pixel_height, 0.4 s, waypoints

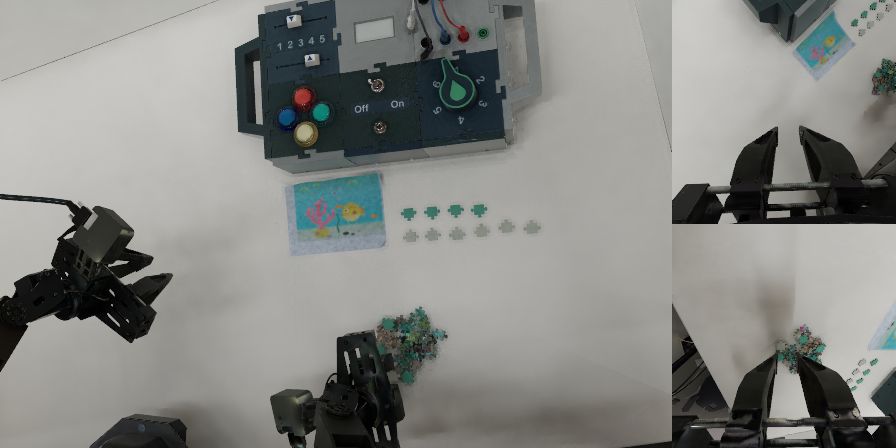R -177 821 -135, 4 99 13, -19 -12 98, 23. L -465 722 0, 23 94 24, 78 -3 -63, 30. Camera 859, -29 95 7, 96 29 0

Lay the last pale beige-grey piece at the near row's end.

R389379022501498499499 L154272137500500500501
